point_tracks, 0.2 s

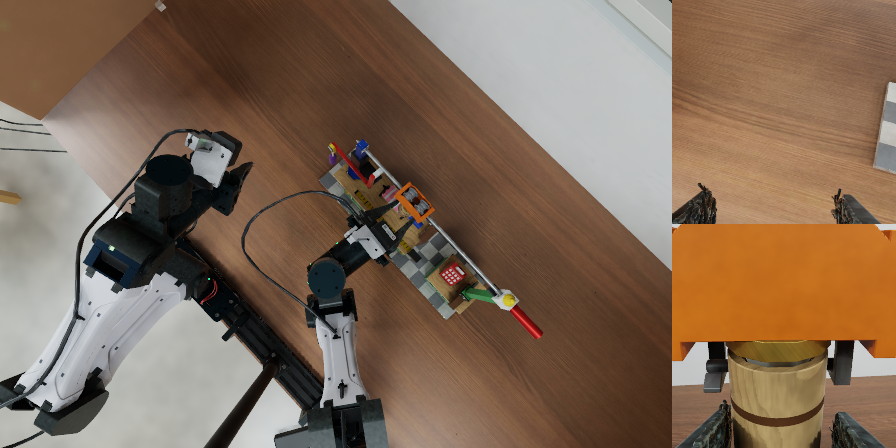R 117 -21 698, 79 -61 2, 61 79 -8, 38. L -173 -109 699, 41 -60 69, 86 51 -6, 44. Camera 911, -1 -11 -99
0: (349.0, 254.5, 0.695)
1: (393.4, 198.9, 0.700)
2: (414.3, 225.3, 0.695)
10: (190.9, 199.6, 0.616)
11: (251.7, 170.4, 0.697)
12: (220.5, 151.7, 0.701)

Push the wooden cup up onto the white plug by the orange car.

0: (348.9, 254.7, 0.699)
1: (391.3, 197.8, 0.706)
2: (414.7, 226.5, 0.699)
10: (190.9, 199.6, 0.616)
11: (252.0, 170.6, 0.697)
12: (220.3, 151.6, 0.701)
